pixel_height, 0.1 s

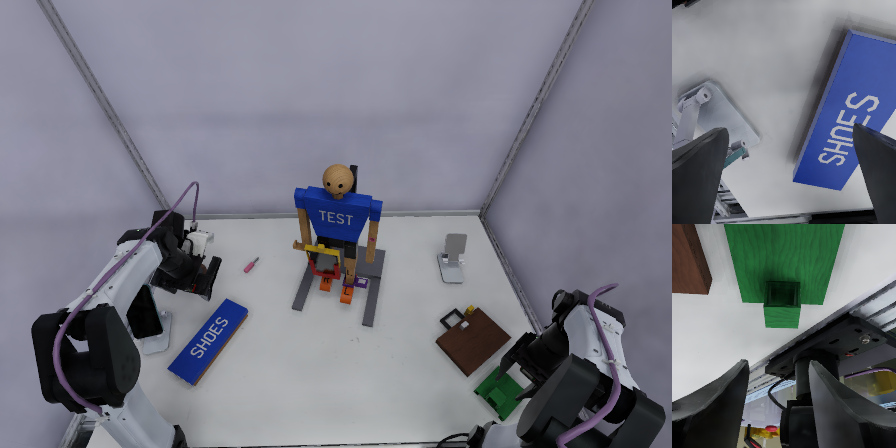R 382 734 221, -12 99 -8, 59 1 -81, 46. L -382 710 442, 0 96 30, 98 7 -21, 90. Camera 836, 0 72 69, 100 0 0

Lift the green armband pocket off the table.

R512384101500500500501 L187276142518488497499
